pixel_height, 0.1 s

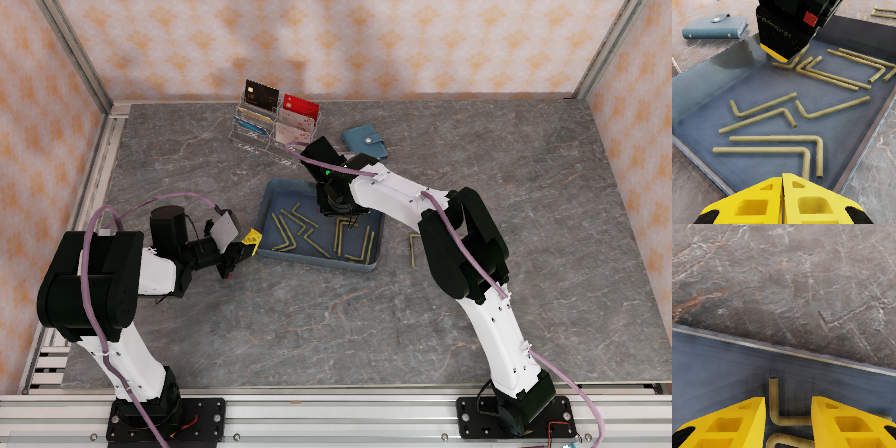R 11 923 580, 0 91 41, 100 -2 5, 24. L -164 897 484, 80 36 48, 50 6 -87, 0. Camera 952, 0 87 50, 100 0 0

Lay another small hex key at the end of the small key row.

R338203027505497503501 L254246037490497502500
